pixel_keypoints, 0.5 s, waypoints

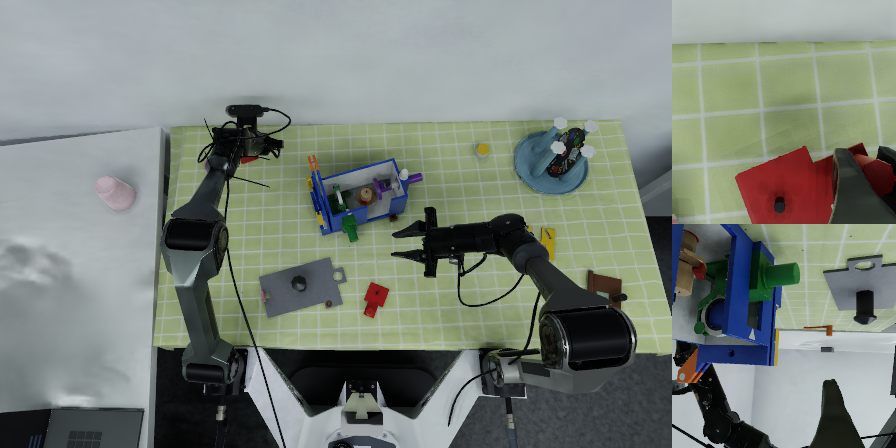R 133 45 876, -84 11 54, -6 96 -28, 33. L -190 -207 1077, 12 -16 98, 99 3 -11, 16. Camera 999, -6 -33 -94

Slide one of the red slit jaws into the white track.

R619525500563512501562552499 L408370489435378487428383489
